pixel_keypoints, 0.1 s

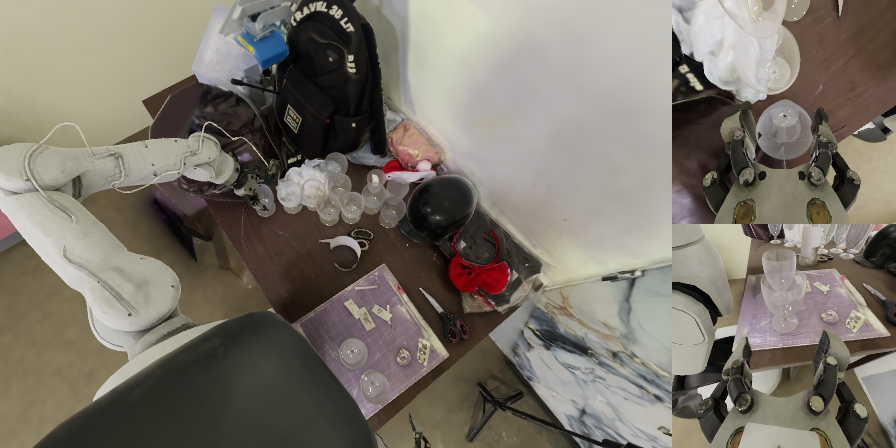R 146 507 798, -44 -73 52, 89 -43 15, 88. L -214 -85 977, 49 32 81, -5 94 -34, 75. Camera 997, 0 -33 -95

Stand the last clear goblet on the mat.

R585870500538817499577781501 L402427476429472479433433476
